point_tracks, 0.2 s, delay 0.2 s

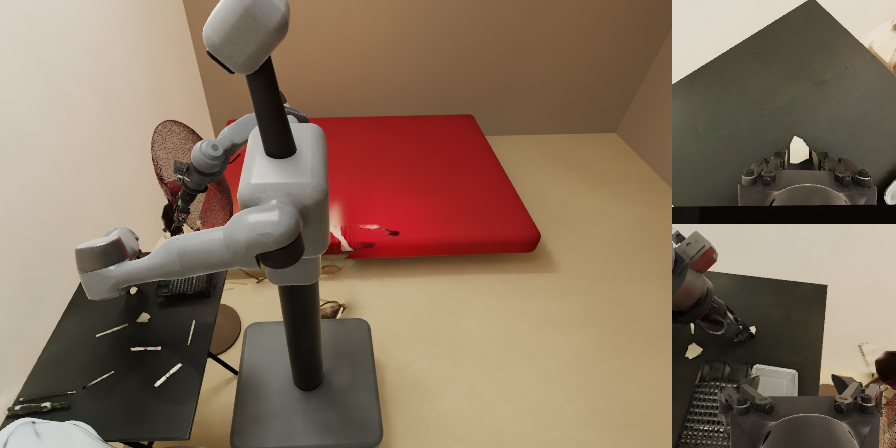R -544 4 1361, -54 69 47, -22 -66 72, 89. L -681 218 1370, -29 55 78, 56 -56 61, 35. Camera 1113, 0 -72 -69
0: (186.1, 199.3, 1.304)
1: (171.8, 236.5, 1.322)
2: (174.0, 214.7, 1.400)
10: (129.3, 272.4, 1.276)
11: (140.0, 283.6, 1.386)
12: (125.9, 294.3, 1.353)

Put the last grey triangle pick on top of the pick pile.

10: (130.1, 273.1, 1.278)
11: (138.7, 285.8, 1.383)
12: (128.8, 293.4, 1.359)
